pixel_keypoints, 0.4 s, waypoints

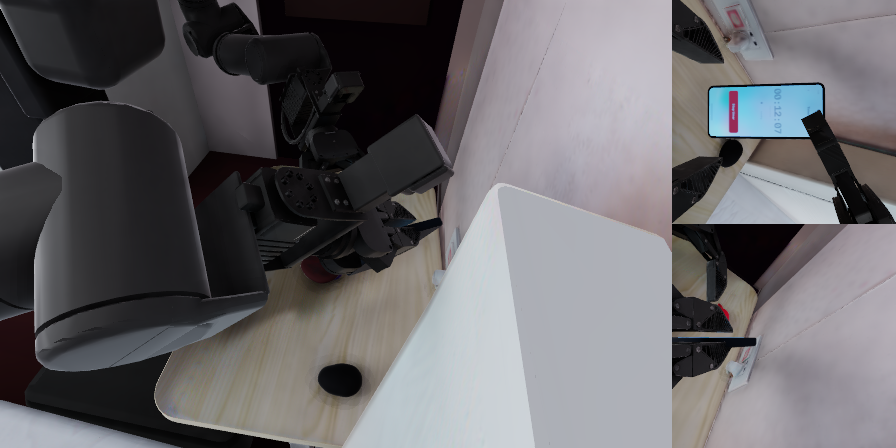R 89 10 471, 58 1 81, 37 89 -28, 11. L 40 2 582, 38 89 -26, -84 22 -49, 97. Camera 553, 0 -72 -69

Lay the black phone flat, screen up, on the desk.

R519512503568500499575522506 L501457519507557477566529477
